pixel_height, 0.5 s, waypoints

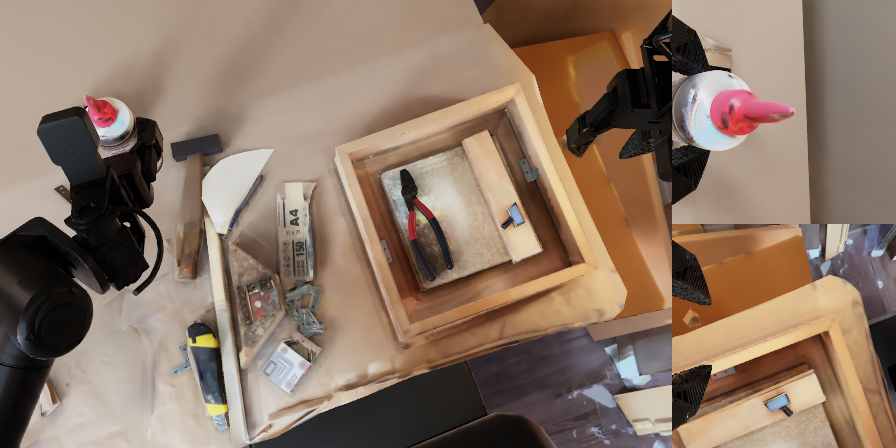R 372 819 279, 0 99 -14, -100 0 2, 57. L -298 784 303, -24 61 76, 95 1 30, 56. Camera 983, 0 98 21, 100 0 0

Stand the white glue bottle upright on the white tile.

R600153164500500500501 L244126228506530498460
